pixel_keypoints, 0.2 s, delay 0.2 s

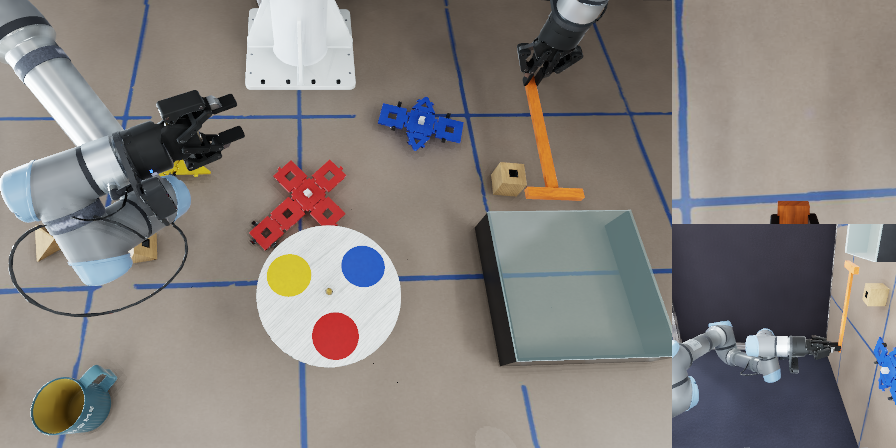R -153 -164 666, 88 -41 23, -5 41 91, 72. L 432 -320 953, -5 41 91, 100 3 4, 22. Camera 819, 5 -41 -91

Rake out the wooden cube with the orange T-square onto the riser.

R326383500 L721296407695355419686358416
